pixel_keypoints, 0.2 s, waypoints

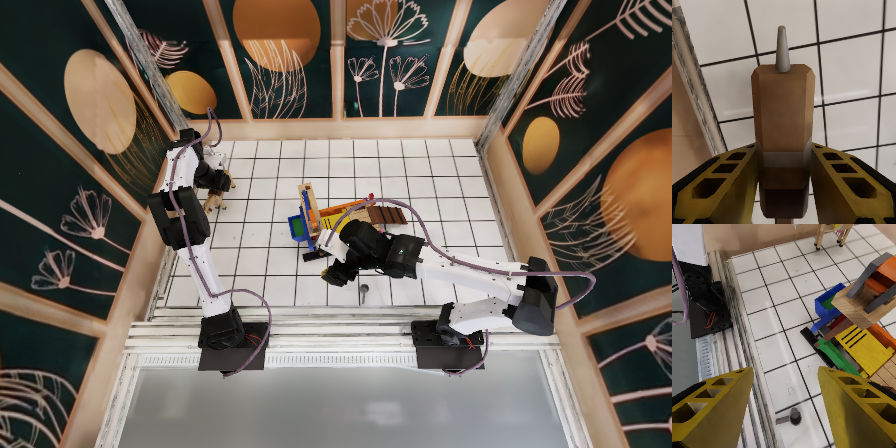R -15 100 821, -64 17 75, 35 -81 48, 62. L -402 -125 1069, 5 29 95, 99 13 -10, 40. Camera 951, -1 -51 -86

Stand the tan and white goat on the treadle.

R526551500488579498500535502 L367422496386445499380444495
